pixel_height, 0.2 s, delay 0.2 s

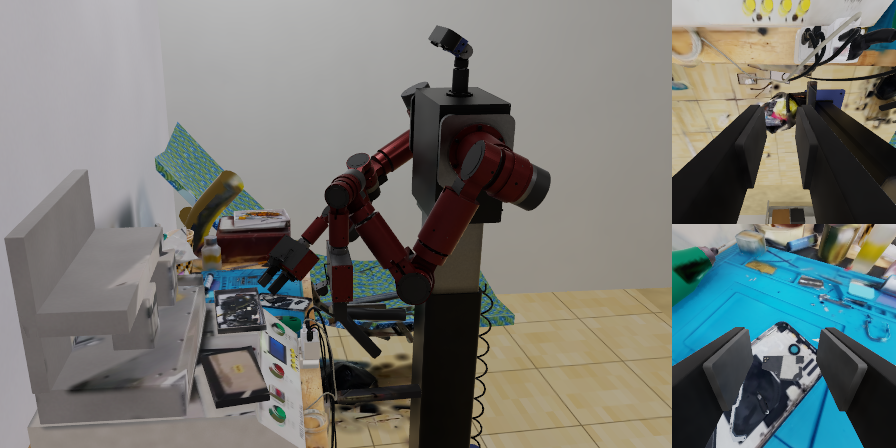R -189 812 1722, -64 65 -42, -55 0 84, 49. L 8 705 1356, 1 100 2, -9 -1 100, 22. Camera 864, 0 34 94, 100 0 0

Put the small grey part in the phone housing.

R273276048511496485499 L340312160500500500499
